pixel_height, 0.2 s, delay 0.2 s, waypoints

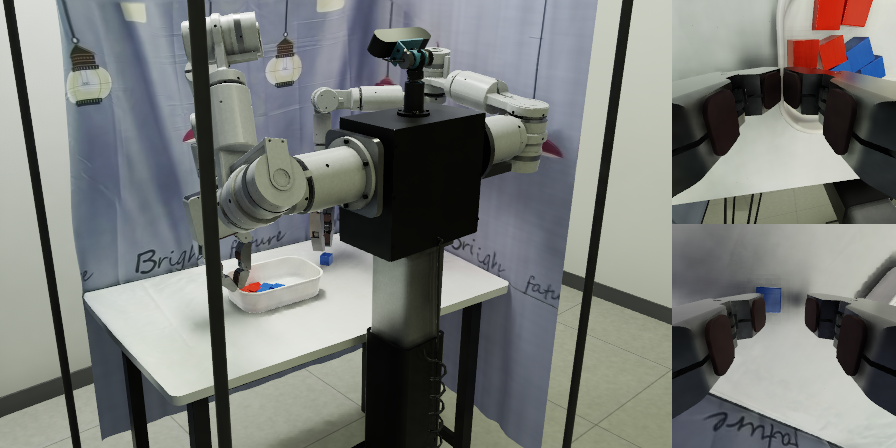R -42 798 1989, 0 99 -15, -35 -15 -93, 54. L -270 800 1692, 16 99 0, 83 -13 53, 17. Camera 863, 0 34 94, 100 0 0

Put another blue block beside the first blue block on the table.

R305249095503462509509 L236288064500500500499
